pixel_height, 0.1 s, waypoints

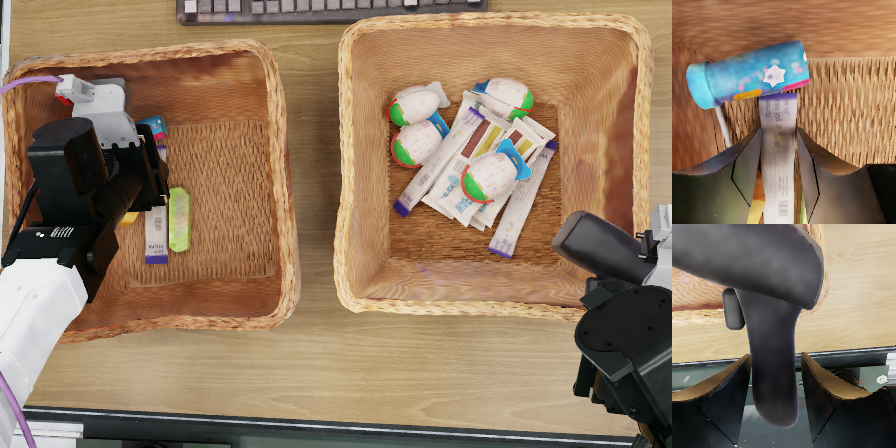R 179 619 -84, 3 92 40, 100 0 -10, 40. L -331 833 101, -1 82 57, 100 -2 5, 29. Camera 855, -11 99 3, 99 11 0

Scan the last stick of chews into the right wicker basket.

R616342236500500499460 L141165052498499501495
